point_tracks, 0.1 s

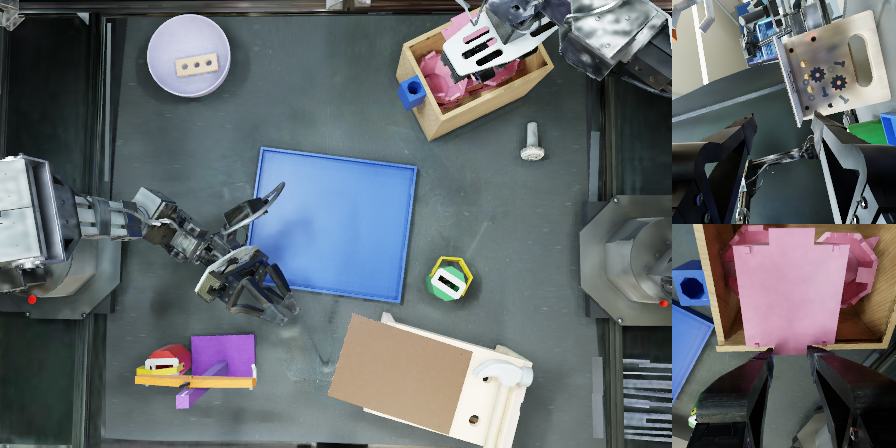R 203 -207 683, 3 7 100, 89 -46 1, 22. L -70 124 723, 82 54 -18, 30 -15 94, 43. Camera 853, -3 -7 -100
0: (517.3, 28.8, 0.563)
1: (474.0, 76.2, 0.683)
2: (502.1, 61.7, 0.683)
10: (219.9, 264.4, 0.744)
11: (294.7, 304.6, 0.753)
12: (277.2, 318.5, 0.693)

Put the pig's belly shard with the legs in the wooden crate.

0: (518.9, 26.7, 0.565)
1: (482.8, 70.5, 0.684)
2: (496.1, 63.9, 0.684)
10: (229.2, 272.5, 0.735)
11: (307.4, 306.5, 0.745)
12: (296.5, 316.4, 0.689)
